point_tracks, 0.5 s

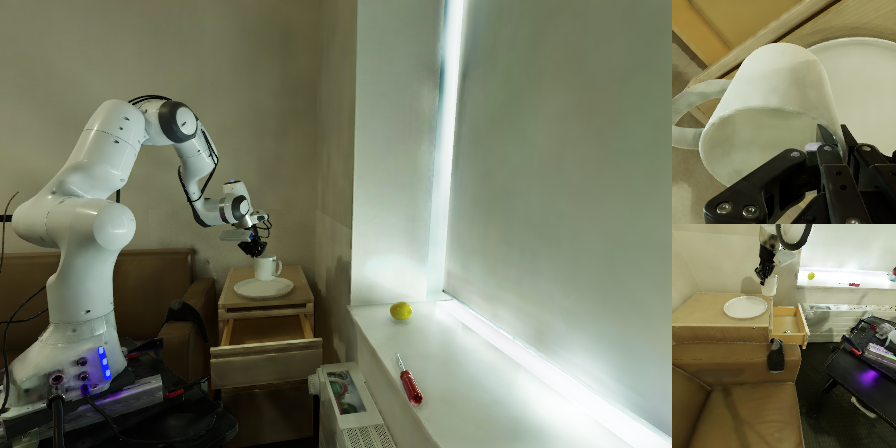R -327 150 1376, 16 89 42, -93 -1 37, 9. Camera 520, 2 -99 -14
0: (249.6, 234.8, 1.326)
1: (260.3, 260.3, 1.371)
2: (254.5, 260.0, 1.382)

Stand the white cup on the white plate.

0: (236.6, 236.5, 1.360)
1: (245.8, 261.1, 1.410)
2: (241.7, 261.0, 1.416)
